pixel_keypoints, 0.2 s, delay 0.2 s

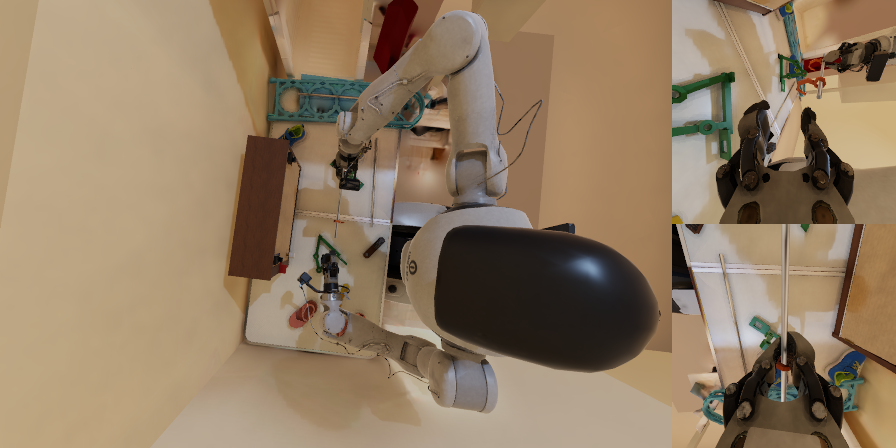R 26 -182 993, -12 43 89, -99 -10 -8, 7. L -21 119 1027, -2 -94 33, 28 -33 -90, 41. Camera 1189, 0 -4 -100

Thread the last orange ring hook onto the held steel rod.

R512396499508429499504427500 L489590494497542511488550511
